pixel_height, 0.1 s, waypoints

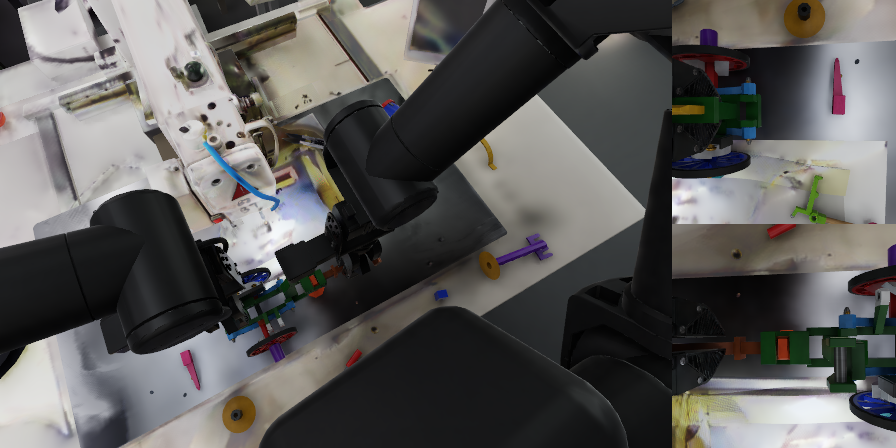R 17 672 207, -7 100 0, -47 -3 88, 12. L -170 640 109, -1 100 2, -47 -2 88, 16. Camera 757, 0 92 39, 100 0 0

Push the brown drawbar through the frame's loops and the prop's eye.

R339266086499500501488 L238312118500500500484
